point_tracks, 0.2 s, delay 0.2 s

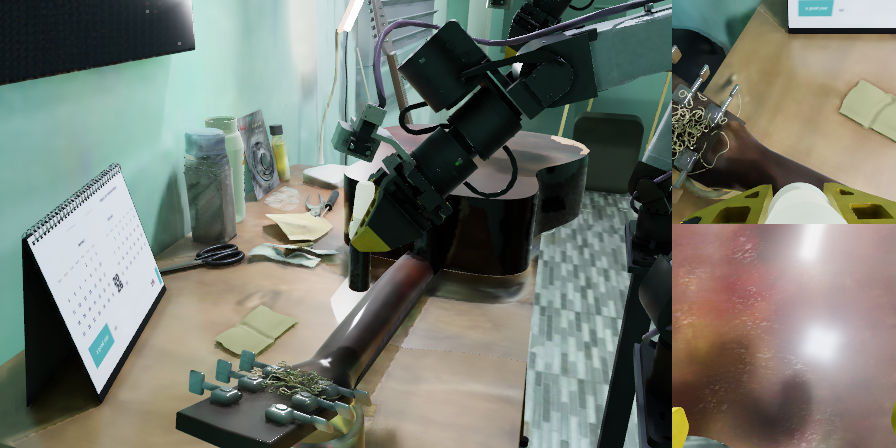R 320 -302 1093, -45 74 49, 37 -34 86, 94. L 27 11 634, -73 66 18, -9 -34 93, 24. Camera 433, 1 -93 -36
0: (557.2, -7.4, 1.034)
1: (510.8, 58.6, 1.043)
2: (518.6, 52.0, 1.142)
10: (449.8, 155.4, 0.613)
11: (359.1, 227.0, 0.655)
12: (364.5, 242.4, 0.613)

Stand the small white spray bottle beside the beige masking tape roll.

10: (520.0, 230.3, 0.546)
11: (414.5, 315.4, 0.560)
12: (437.1, 337.1, 0.525)
